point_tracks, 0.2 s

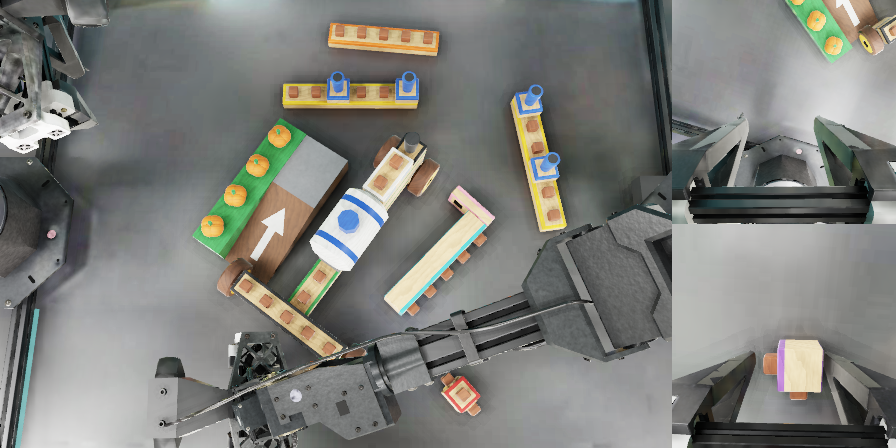R -111 216 725, -31 25 92, -4 -97 26, 53. L -240 -123 542, 24 17 96, 30 92 -24, 50. Camera 774, -4 -25 -97
0: (265.7, 400.4, 0.615)
1: (246.3, 429.3, 0.716)
2: (246.5, 367.8, 0.735)
10: (-30.4, 28.0, 0.428)
11: (85.1, 125.2, 0.534)
12: (70.4, 60.0, 0.551)

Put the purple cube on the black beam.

0: (266.7, 400.4, 0.618)
1: (248.1, 428.0, 0.719)
2: (248.4, 367.9, 0.737)
10: (-30.6, 28.0, 0.428)
11: (85.1, 125.3, 0.534)
12: (70.3, 59.6, 0.551)
